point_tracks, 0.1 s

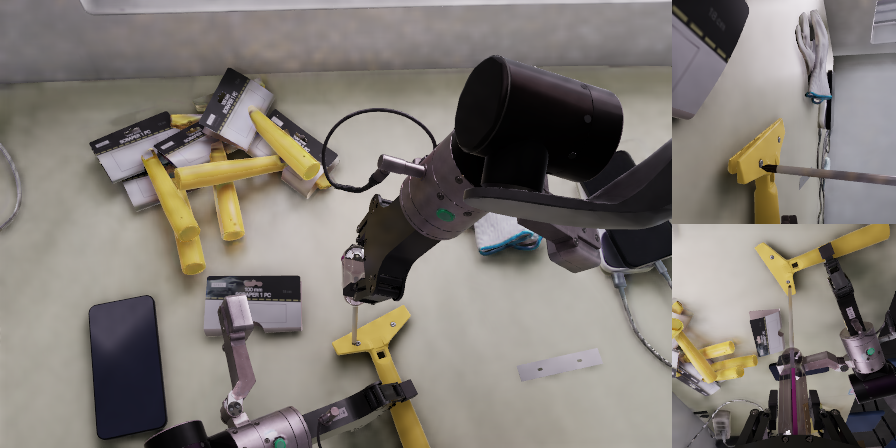R 22 40 637, -37 40 84, -5 89 -45, 29. L 77 185 800, 84 -20 50, 34 -52 -78, 0. Camera 837, 0 -41 -91
0: (425.0, 213.1, 0.537)
1: (361.4, 244.4, 0.648)
2: (359.5, 295.2, 0.626)
10: (312.7, 427.8, 0.740)
11: (409.2, 387.6, 0.792)
12: (401.8, 393.7, 0.808)

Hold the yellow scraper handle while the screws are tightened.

0: (426.3, 213.1, 0.538)
1: (363.1, 258.5, 0.643)
2: (362.3, 279.2, 0.635)
10: (310.1, 431.7, 0.745)
11: (404.9, 392.6, 0.801)
12: (397.1, 398.8, 0.816)
